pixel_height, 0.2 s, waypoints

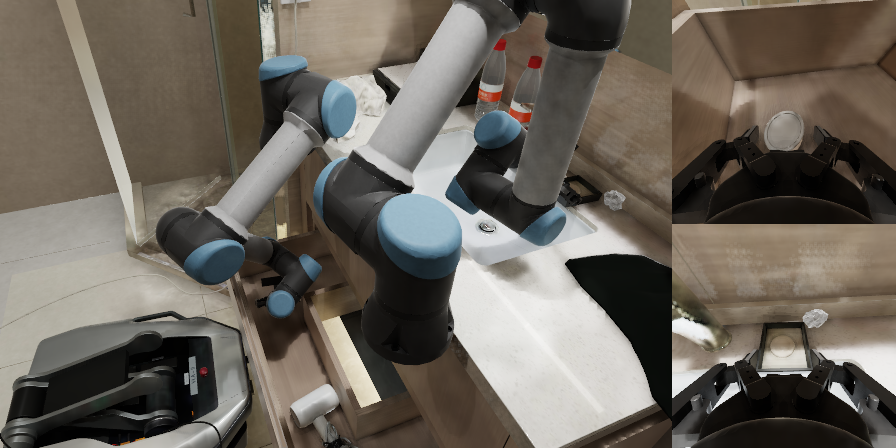R 508 617 860, 73 64 22, 29 -1 -96, 77. L -194 1206 1054, -15 71 69, 98 1 20, 85. Camera 1270, 0 64 77, 100 0 0

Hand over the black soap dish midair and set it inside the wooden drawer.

R563190652500500500460 L278296077500500500499
